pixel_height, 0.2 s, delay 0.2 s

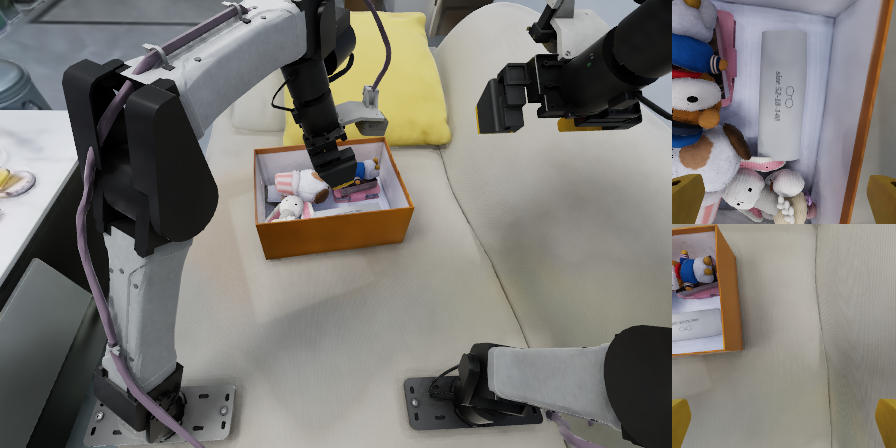R 247 241 332, -4 88 48, 100 1 7, 94. L 7 384 400, 26 96 -5, 26 -12 -96, 84. Camera 556, 2 81 58, 100 -2 0

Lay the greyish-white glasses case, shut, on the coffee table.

L347167164501506496499
